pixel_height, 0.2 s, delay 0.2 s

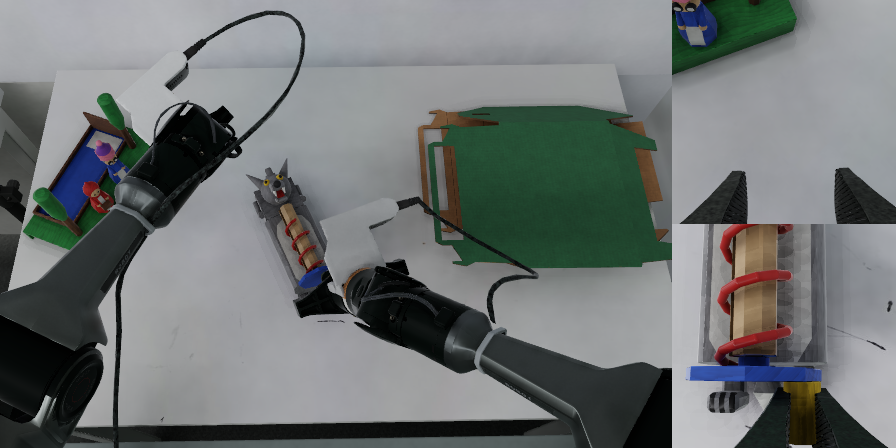R -8 757 264, -26 87 42, 91 8 40, 13. L -214 694 419, -31 86 41, 68 -11 73, 40. Camera 850, -1 91 42, 100 1 0

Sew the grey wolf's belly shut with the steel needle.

R341279094501501499487 L176162153498499506501
